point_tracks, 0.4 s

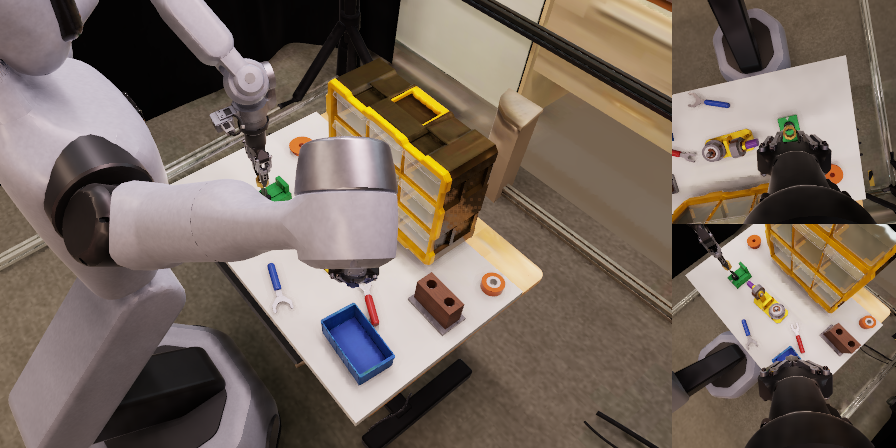R 33 123 1130, 1 40 91, 100 4 -3, 0. L -186 -111 1419, 0 63 77, -47 -68 56, 33. Camera 1128, 0 -63 -78
0: (354.0, 265.2, 1.020)
1: (347.8, 285.4, 1.130)
2: (357.8, 285.8, 1.130)
10: (256.3, 143.8, 1.326)
11: (257.6, 172.9, 1.434)
12: (265.9, 186.3, 1.404)

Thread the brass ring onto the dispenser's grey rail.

0: (354.1, 265.3, 1.020)
1: (347.9, 285.5, 1.130)
2: (357.9, 285.9, 1.130)
10: (257.1, 145.9, 1.332)
11: (260.5, 178.8, 1.431)
12: (263.5, 183.9, 1.420)
